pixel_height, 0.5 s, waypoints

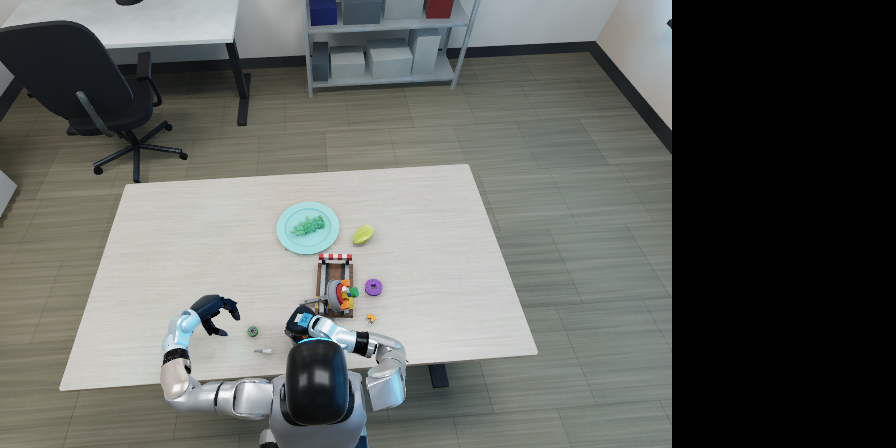R -106 1130 345, -5 86 -51, -95 11 29, 10, tips -53 74 111, -48 90 118, -62 49 36. L -322 1068 371, 50 81 -30, 50 2 86, 42, tips 4 56 125, 4 106 131, 42 42 54. Camera 1215, -1 83 56, 100 1 0

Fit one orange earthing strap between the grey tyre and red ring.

R305340084502505501490t500500500i500500500 L231325147500500500506t500501500i500500500
